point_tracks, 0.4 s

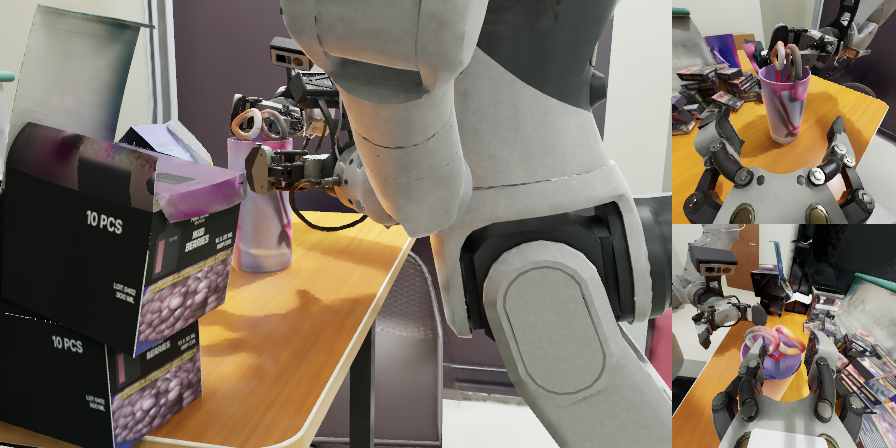R -122 -151 954, -26 21 -94, -95 -25 20, 54. L -60 -80 881, -58 -17 80, 81 -12 57, 119. Camera 269, 0 -98 -21
0: (280.0, 115.3, 1.067)
1: (276.0, 125.7, 0.946)
2: (228.8, 114.4, 0.961)
10: (344.4, 174.0, 0.785)
11: (333.9, 160.4, 0.920)
12: (245.0, 168.0, 0.841)

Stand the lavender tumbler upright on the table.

0: (275.3, 117.9, 1.070)
1: (275.8, 129.9, 0.948)
2: (218.9, 116.2, 0.966)
10: (344.3, 173.8, 0.785)
11: (334.0, 160.3, 0.921)
12: (244.7, 167.9, 0.841)
